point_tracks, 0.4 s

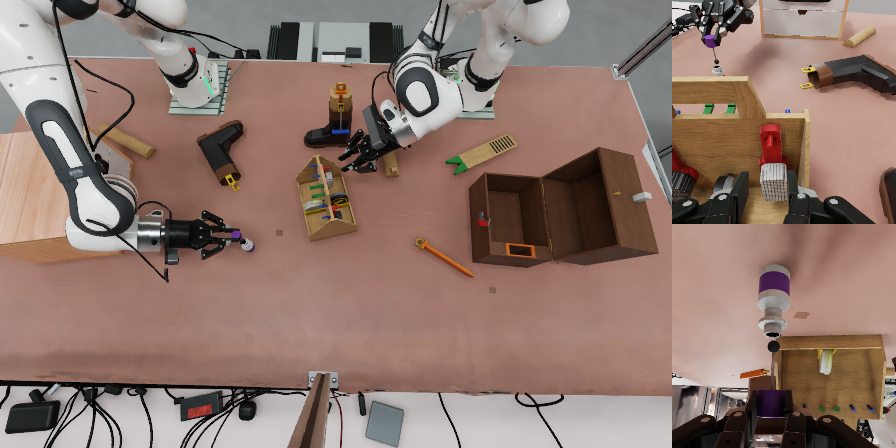R -285 32 830, 87 4 49, -14 -94 32, 25. L 25 -183 891, -79 36 50, -22 -92 31, 36. Camera 936, 0 -32 -95
0: (187.1, 234.4, 0.771)
1: (235.0, 243.0, 0.823)
2: (234.5, 227.8, 0.837)
10: (378.5, 143.8, 0.832)
11: (342.2, 155.5, 0.900)
12: (346.5, 171.4, 0.882)

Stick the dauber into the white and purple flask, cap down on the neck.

0: (190.5, 236.8, 0.786)
1: (237.1, 240.8, 0.842)
2: (236.9, 234.1, 0.848)
10: (378.5, 143.8, 0.832)
11: (342.2, 155.6, 0.900)
12: (346.5, 171.3, 0.882)
